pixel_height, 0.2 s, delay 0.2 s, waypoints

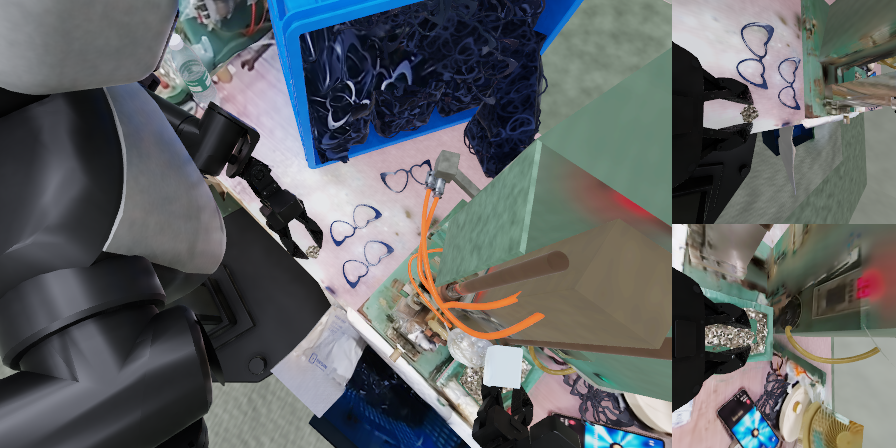R 338 757 -101, 46 71 54, 77 -1 -64, 33. L -58 847 175, 45 72 -53, -76 0 -65, 34. Camera 858, 0 96 27, 100 0 0

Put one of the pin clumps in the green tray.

R508369078501499500467 L312251011500500500466
